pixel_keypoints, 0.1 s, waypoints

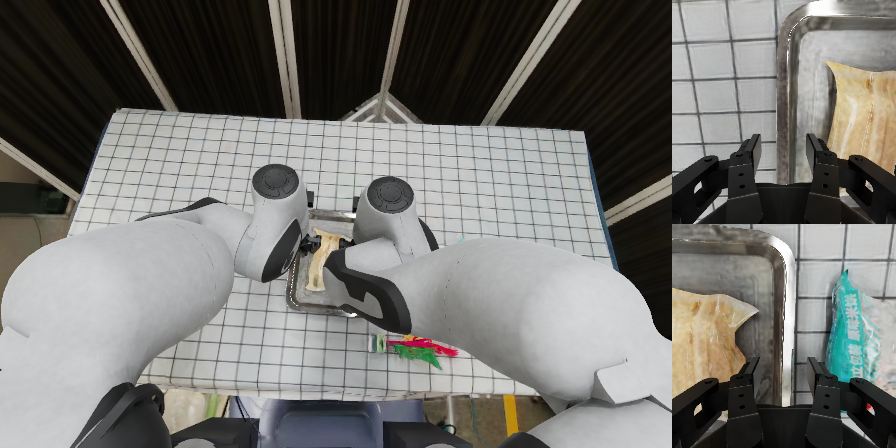R 71 76 840, -3 37 93, 100 7 0, 41. L -101 62 841, -3 39 92, 100 9 0, 41. Camera 865, 3 -37 -93

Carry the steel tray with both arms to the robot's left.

R537524500518548500541550500 L454510505473539505444535506
